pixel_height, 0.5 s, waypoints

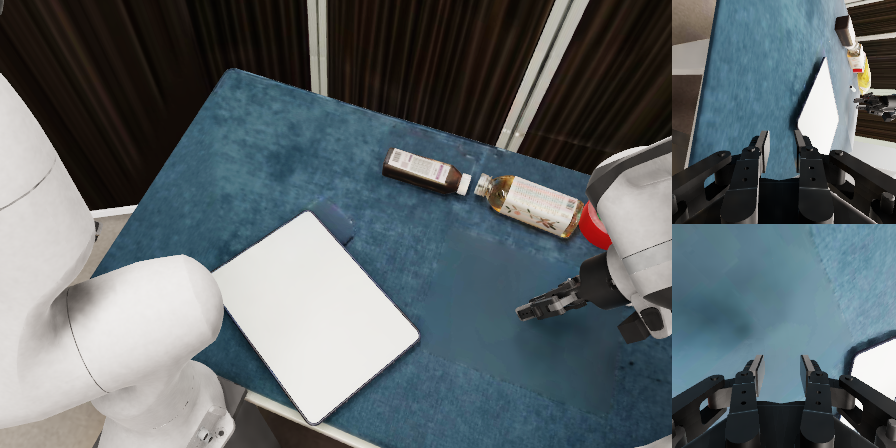R 308 809 309, -52 85 2, -73 -44 -52, 34. L -397 773 426, 84 54 -3, 54 -84 -3, 23. Camera 874, 0 87 49, 100 0 0

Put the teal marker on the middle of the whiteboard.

R569297062512471474507 L086231102499501499499
